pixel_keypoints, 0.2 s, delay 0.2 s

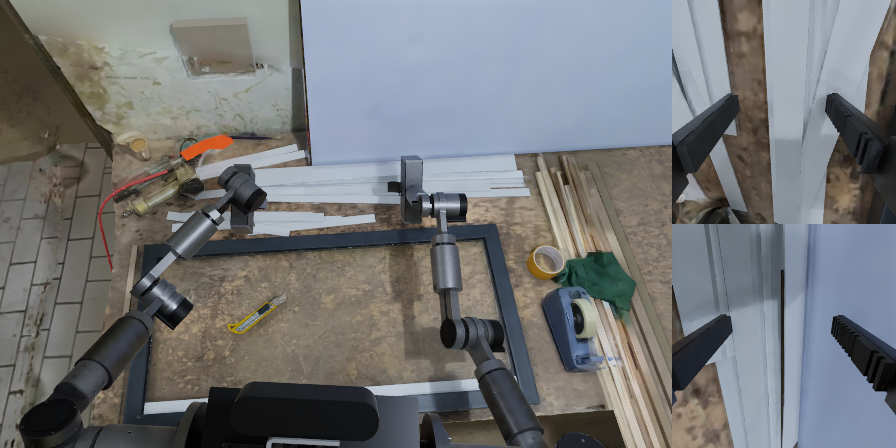R 187 -125 1357, -2 -28 96, -3 -96 -28, 68. L -232 -31 1348, 0 23 97, 0 97 -23, 58. Camera 1221, 0 -46 -89

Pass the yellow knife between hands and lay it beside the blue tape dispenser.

R574447500566458501567408499 L408458481417496483417458482
